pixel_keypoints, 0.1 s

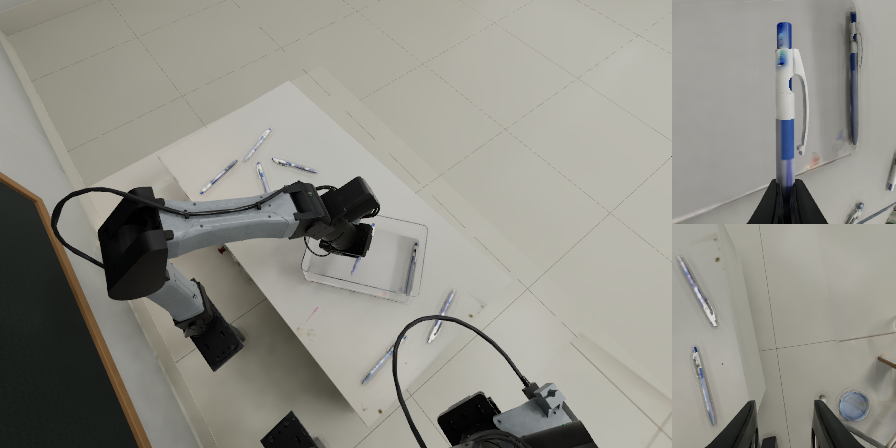R 204 270 460, 40 19 89, 50 77 -39, 28. L 54 56 751, 44 36 83, 85 13 -51, 7. Camera 809, 0 -44 -90

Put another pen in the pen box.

R650853500638770502664828498 L534514483563533485554533481
